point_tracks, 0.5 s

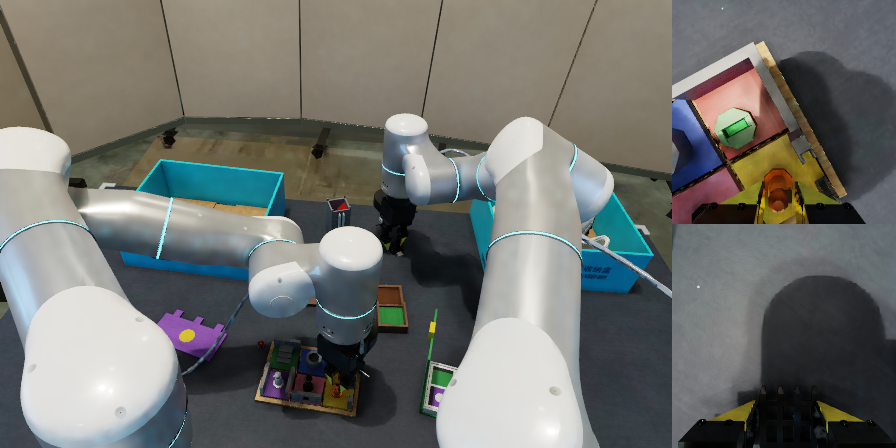R 165 58 1303, -4 75 66, 89 -28 37, 37. L 3 326 935, -3 75 66, 78 43 -45, 21. Camera 911, 4 -75 -66
0: (399.7, 211.9, 1.223)
1: (385.8, 247.4, 1.292)
2: (402.7, 241.4, 1.313)
10: (339.6, 350.9, 0.856)
11: (345.4, 390.3, 0.926)
12: (329.7, 378.5, 0.945)

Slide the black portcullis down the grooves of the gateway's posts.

0: (400.8, 205.0, 1.205)
1: (387.7, 241.1, 1.274)
2: (402.0, 236.7, 1.291)
10: (339.9, 341.1, 0.839)
11: (345.9, 381.6, 0.910)
12: (330.3, 369.5, 0.929)
